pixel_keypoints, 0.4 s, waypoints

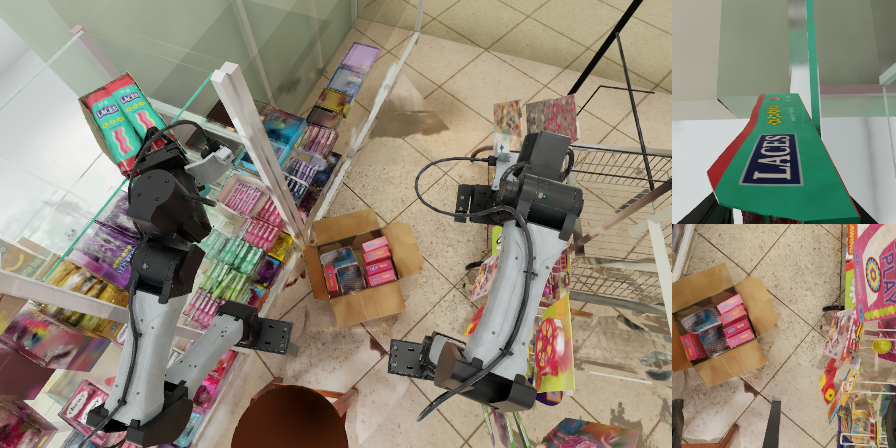R 294 -31 676, 12 -2 99, 99 11 -12, 98. L -299 -139 601, -44 -80 40, 7 42 91, 45. Camera 1496, -7 -41 -91

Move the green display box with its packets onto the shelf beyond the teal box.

R674474500 L346458504336393497320362511
